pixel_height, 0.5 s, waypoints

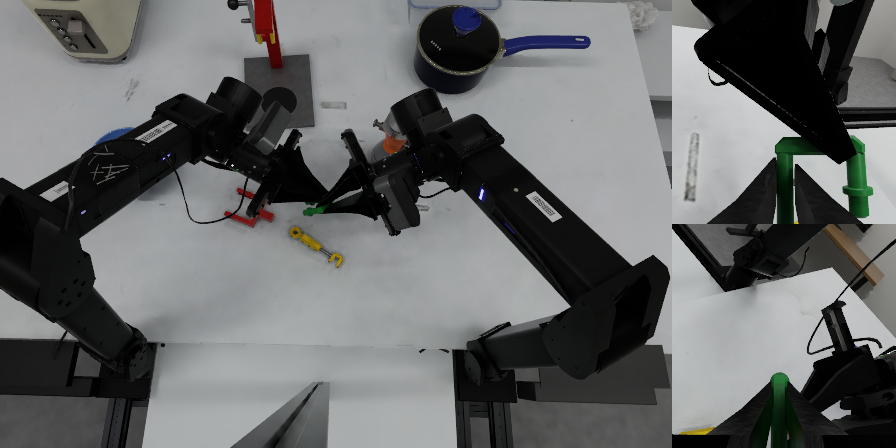R -9 599 226, -89 35 -30, -45 -60 66, 9. L -18 620 250, 88 26 -40, -34 -25 -91, 10. Camera 769, 1 95 31, 100 -1 0

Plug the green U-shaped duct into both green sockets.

R326205171499501499491 L319195150500500500509
